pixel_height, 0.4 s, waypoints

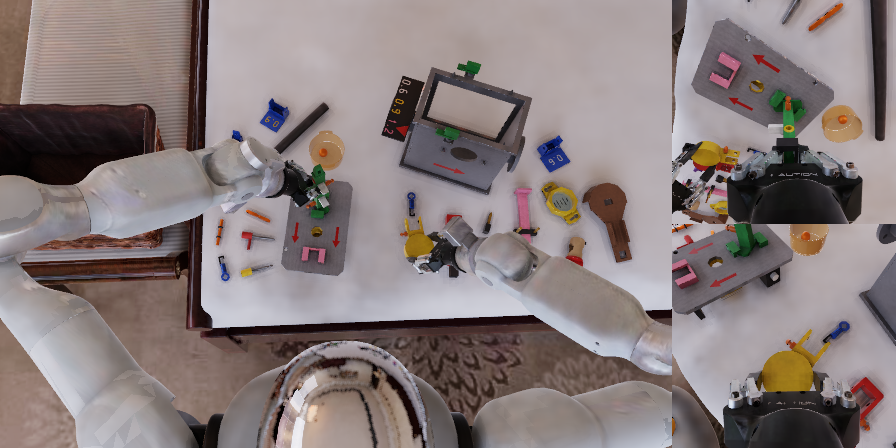R 196 1243 345, -37 87 31, 66 2 75, 64. L -20 1129 442, 45 86 25, -48 0 88, 16. Camera 1278, 1 95 31, 100 -1 0

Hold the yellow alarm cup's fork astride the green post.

R418249035500500500459 L317189146499534502484
